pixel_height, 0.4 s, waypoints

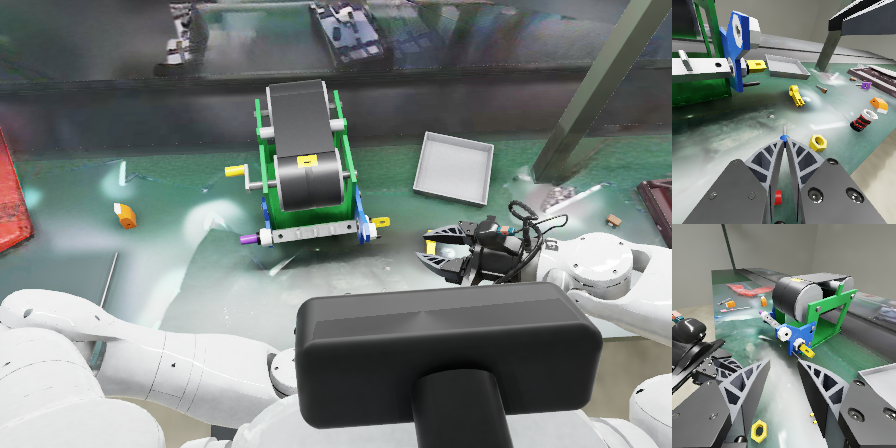R 159 704 359, -81 44 40, 44 0 90, 35. L 73 810 303, 48 53 70, 87 -21 -45, 11. Camera 872, 0 87 50, 100 0 0

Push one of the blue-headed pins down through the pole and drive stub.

R431249169500500500501 L356295098469456458489
